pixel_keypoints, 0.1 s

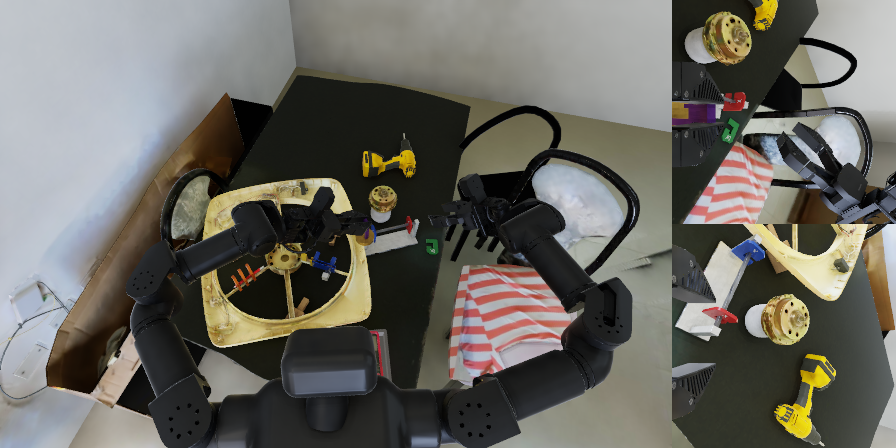R 320 -33 1207, -45 -4 89, 76 -54 36, 59. L 84 -5 1126, 78 -4 62, 44 74 -51, 18. Camera 1185, -2 -57 -82

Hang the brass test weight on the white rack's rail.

R630485500592496498611474501 L501495507535497511531489503
